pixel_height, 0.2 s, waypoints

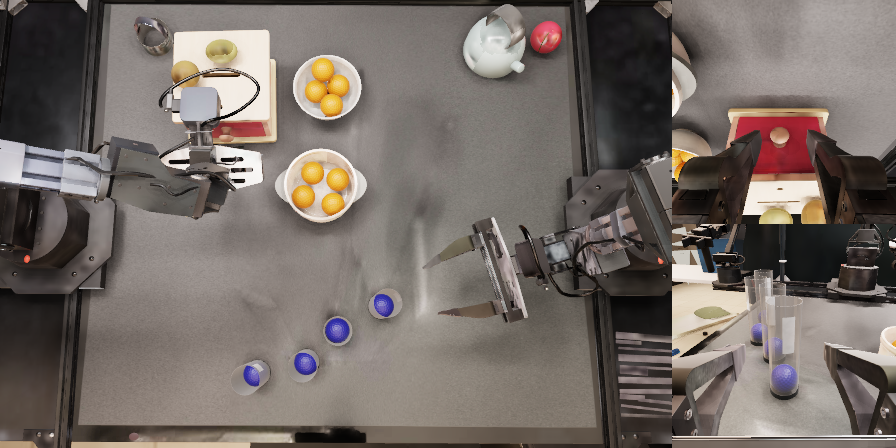R 150 831 56, -96 5 -28, -28 0 96, 63. L -176 843 252, -4 88 47, -100 -2 -5, 40. Camera 943, 0 98 18, 100 0 0

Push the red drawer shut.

R438290111501500501501 L222161103499501498501
